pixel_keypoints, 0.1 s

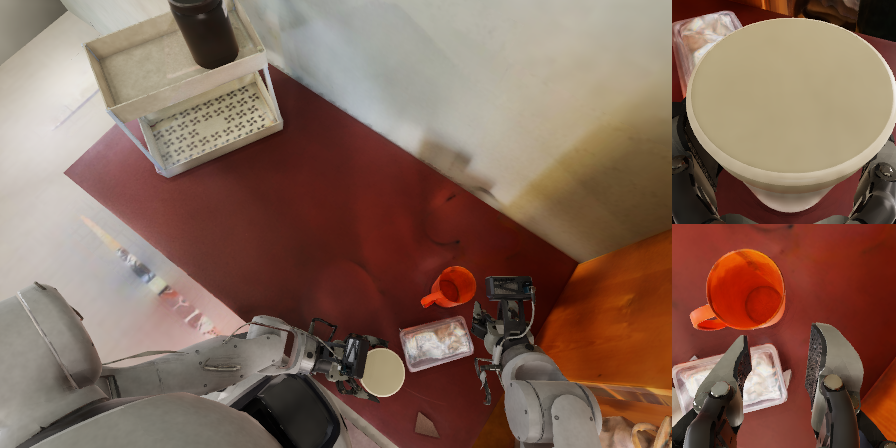R 292 159 775, -1 -40 92, 100 -1 0, 40. L 94 302 828, 95 26 17, -20 93 -31, 98. Camera 966, 0 -31 -95

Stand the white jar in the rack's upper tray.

R677687500637623500665623500 L490702499543750505549690490
